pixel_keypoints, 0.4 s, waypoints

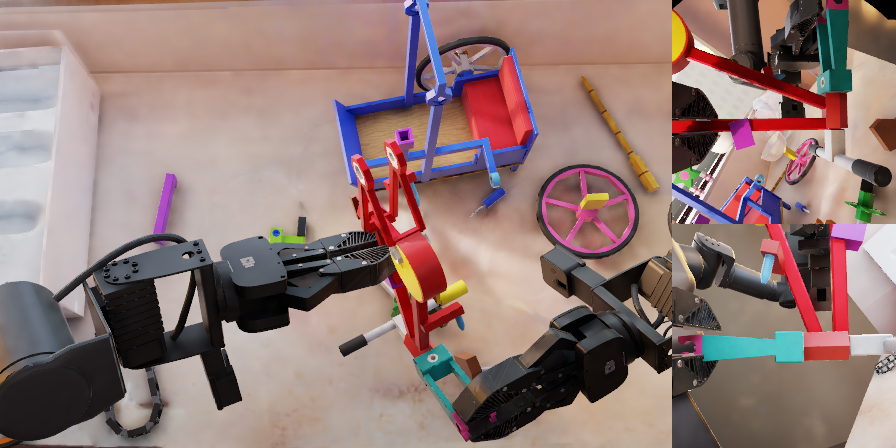R 130 187 690, -89 44 -15, 28 77 58, 22. L 48 28 707, 93 -21 31, -37 -49 79, 12. Camera 909, -6 -33 -94

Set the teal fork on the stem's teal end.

R740705500631765495639816505 L432585499545535493553550506
